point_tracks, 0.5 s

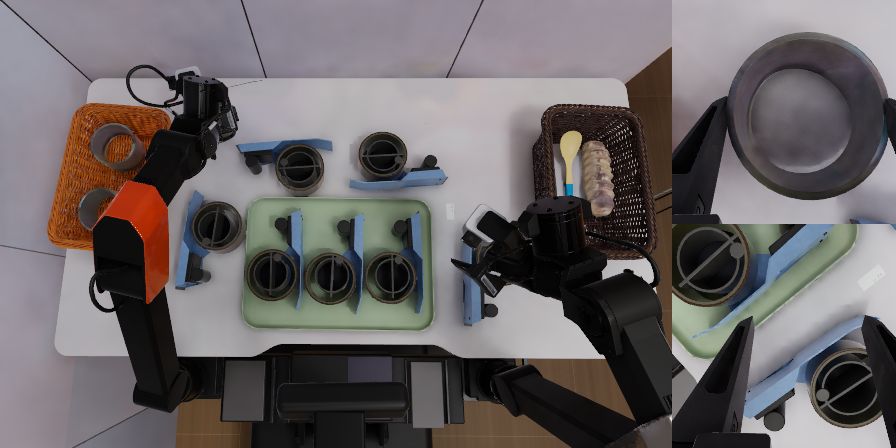R 211 38 664, -40 -16 90, 64 -75 15, 57. L -257 -226 851, -17 -47 87, 97 -24 6, 82. Camera 847, -1 -20 -98
0: (529.4, 266.9, 0.556)
1: (453.4, 266.4, 0.659)
2: (482.1, 229.5, 0.670)
10: (204.3, 129.4, 0.747)
11: (235.2, 108.1, 0.854)
12: (186.0, 119.4, 0.848)

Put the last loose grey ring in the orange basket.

0: (529.4, 266.9, 0.556)
1: (453.2, 266.7, 0.659)
2: (482.3, 229.3, 0.670)
10: (173.5, 112.3, 0.645)
11: (201.9, 91.2, 0.749)
12: (168.1, 99.0, 0.746)
